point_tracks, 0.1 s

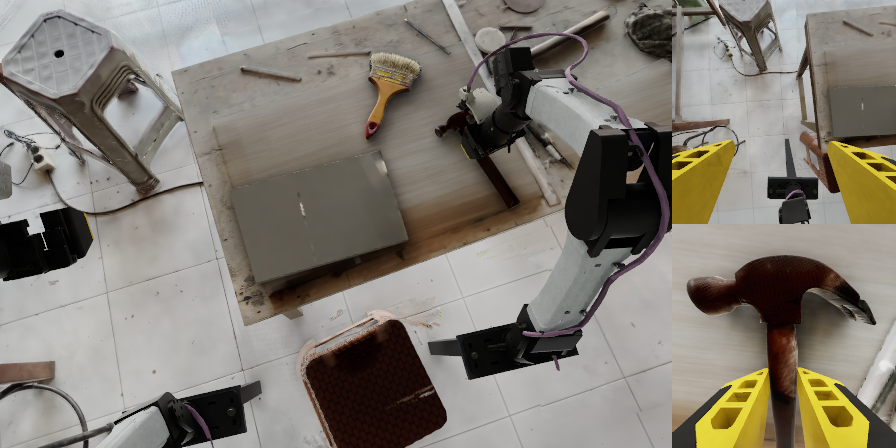R 301 -163 880, -7 19 98, 89 -43 15, 25. L -374 17 516, -10 -18 98, 97 -22 6, 94. Camera 817, 0 -29 -96
0: (504.6, 122.8, 0.762)
1: (469.2, 151.2, 0.877)
2: (487.0, 142.7, 0.883)
10: (-41.2, 264.0, 0.399)
11: (81.5, 227.3, 0.520)
12: (-12.1, 247.6, 0.513)

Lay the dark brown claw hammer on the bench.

0: (504.5, 121.9, 0.766)
1: (471.3, 147.5, 0.882)
2: (484.1, 141.5, 0.886)
